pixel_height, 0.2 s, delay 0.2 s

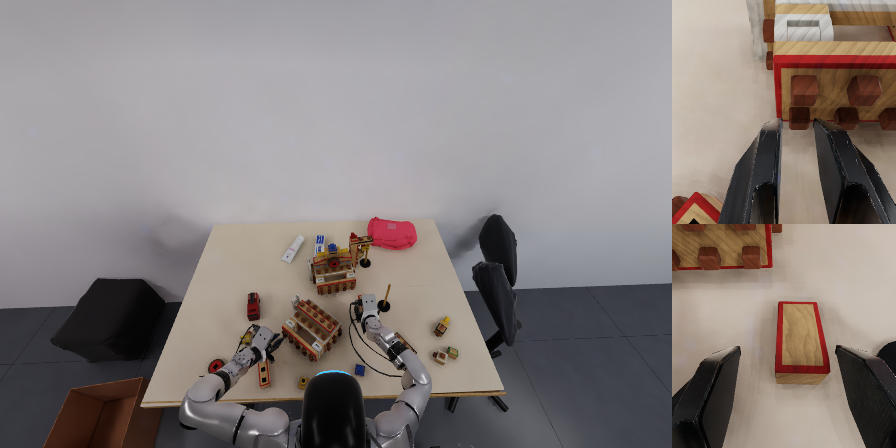R 113 961 491, -14 53 84, 99 1 16, 53. L -194 949 362, 54 49 68, 78 0 -62, 17. Camera 1004, 0 72 70, 100 -1 0

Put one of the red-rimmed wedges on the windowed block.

R364306038503504500501 L280338055500500500500
